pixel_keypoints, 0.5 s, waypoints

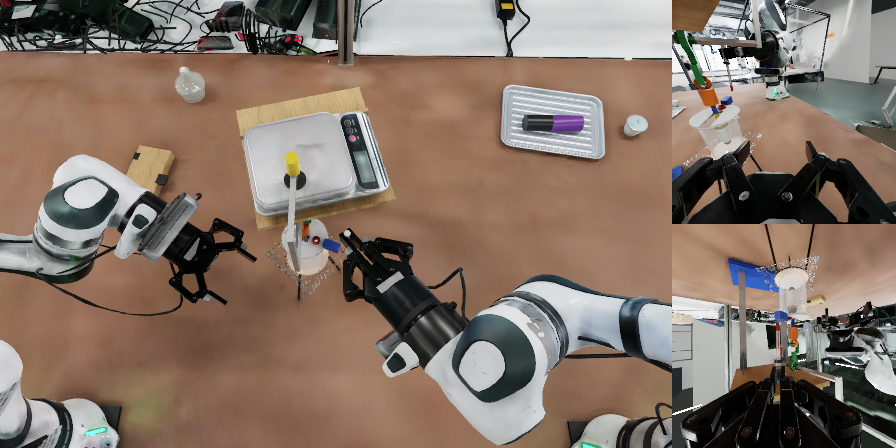R 21 24 747, -58 -65 49, -81 53 -25, 9. L -169 105 856, 82 57 11, -50 79 -36, 88. Camera 1023, -1 -42 -91

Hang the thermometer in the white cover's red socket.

R554607500508522494499532496 L350531500390623501422553499
